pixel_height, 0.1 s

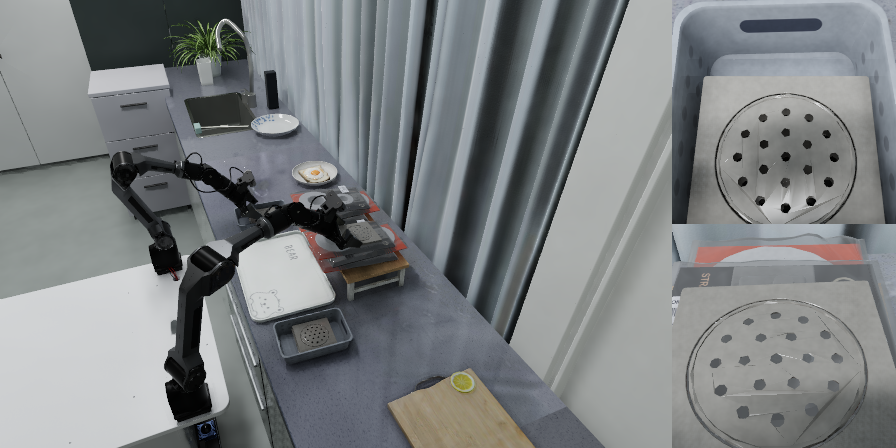R 37 787 1038, 75 57 34, 41 0 -91, 103. L -290 910 1349, 62 76 20, 32 0 -95, 103. Camera 977, 0 59 81, 100 0 0

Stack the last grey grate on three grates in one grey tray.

R349234188501501498501 L256205081500500501501
